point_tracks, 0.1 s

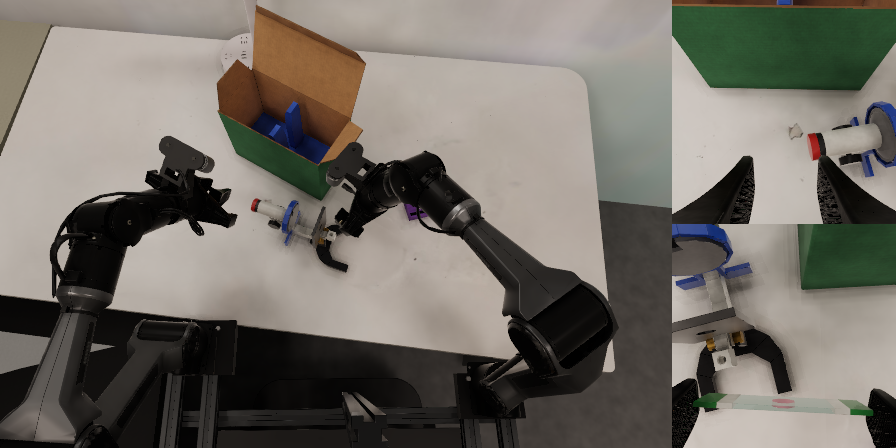R 40 -38 788, -33 13 93, 60 -73 31, 91. L -210 -60 728, 32 -25 91, 87 47 -17, 32. Camera 878, 0 -34 -94
0: (385.0, 191.1, 0.676)
1: (339.4, 225.3, 0.770)
2: (373.8, 183.4, 0.805)
10: (169.4, 204.2, 0.619)
11: (228.3, 196.5, 0.724)
12: (203.9, 183.0, 0.733)

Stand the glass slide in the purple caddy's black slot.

0: (403.5, 186.6, 0.687)
1: (362.8, 207.2, 0.792)
2: (388.2, 184.4, 0.811)
10: (169.4, 204.2, 0.619)
11: (228.2, 196.5, 0.724)
12: (204.0, 183.1, 0.733)
